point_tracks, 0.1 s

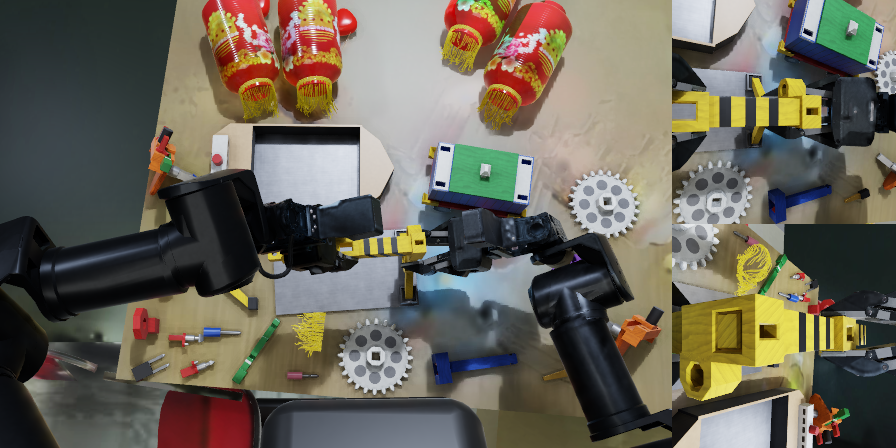R 119 50 1067, -87 17 47, -6 -97 24, 26. L 13 36 984, 50 17 85, 7 97 -24, 28. Camera 1162, 0 -24 -97
0: (484.7, 243.1, 1.011)
1: (412.5, 269.6, 1.062)
2: (409.8, 241.2, 1.073)
10: (299.8, 235.9, 0.882)
11: (345.8, 265.1, 0.978)
12: (343.6, 233.0, 0.990)

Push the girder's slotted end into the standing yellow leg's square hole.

0: (485.5, 243.1, 1.011)
1: (412.6, 261.4, 1.065)
2: (411.4, 249.0, 1.070)
10: (301.0, 235.8, 0.882)
11: (346.4, 255.5, 0.982)
12: (345.4, 242.1, 0.986)
